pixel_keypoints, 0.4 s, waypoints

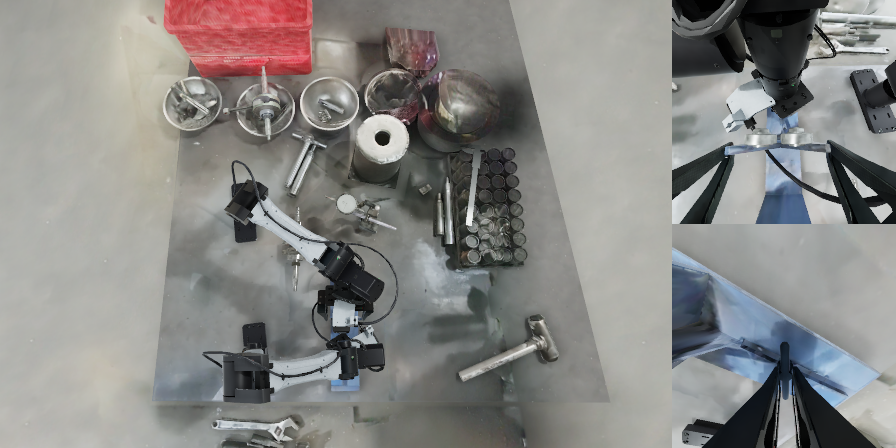R 25 377 1176, 1 20 98, 54 83 -18, 15. L 25 249 1065, 2 79 62, -100 1 1, 97. Camera 1280, 0 -21 -98

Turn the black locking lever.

R509695500506683499510693501 L509593502487640499533639500
